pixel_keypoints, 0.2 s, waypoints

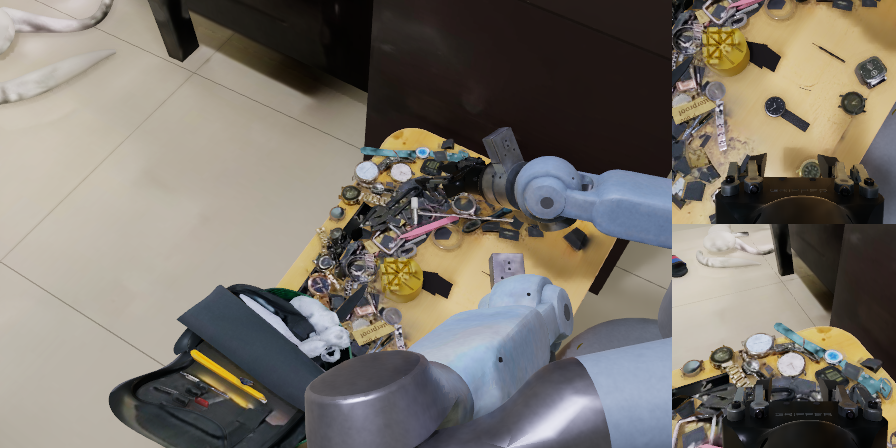R 169 -88 1363, -48 -12 87, 79 -48 37, 51. L 216 189 1135, 1 29 96, 100 1 -1, 56. Camera 1149, 0 -56 -83

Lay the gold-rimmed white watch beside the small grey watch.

R613438513565439519596419513 L638701480652717482598716482
